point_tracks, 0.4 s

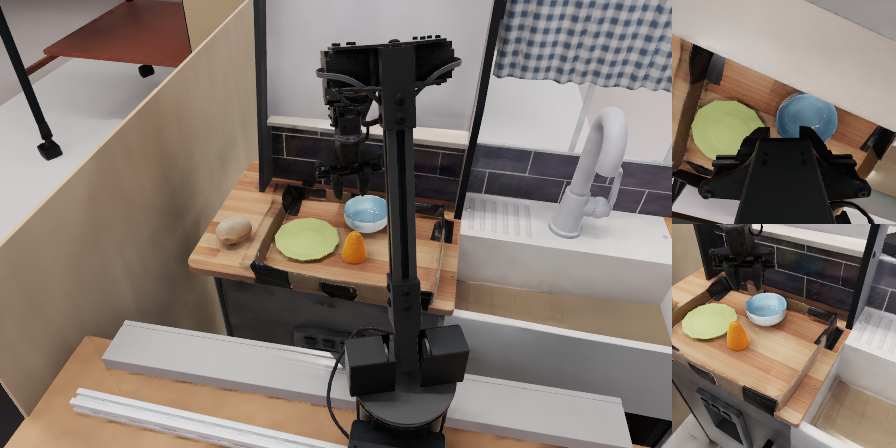R 21 -54 799, 3 73 68, 98 -15 12, 29. Camera 544, 0 -77 -64
0: (348.8, 119.5, 0.717)
1: (333.8, 190.5, 0.796)
2: (365.3, 186.0, 0.802)

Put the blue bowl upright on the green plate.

0: (343.1, 125.0, 0.726)
1: (331.8, 196.1, 0.803)
2: (362.2, 190.7, 0.809)
